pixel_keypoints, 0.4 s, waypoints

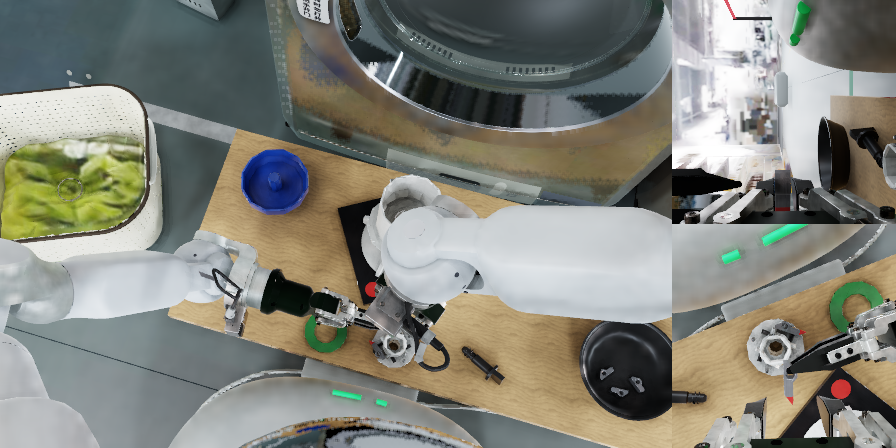R 95 126 970, 0 33 95, -81 -56 19, 37. L 78 151 1011, 96 27 -8, -1 32 95, 12. Camera 1264, 0 -32 -95

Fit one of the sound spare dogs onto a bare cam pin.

R575603500584650500549613500 L476617499552652496554649502
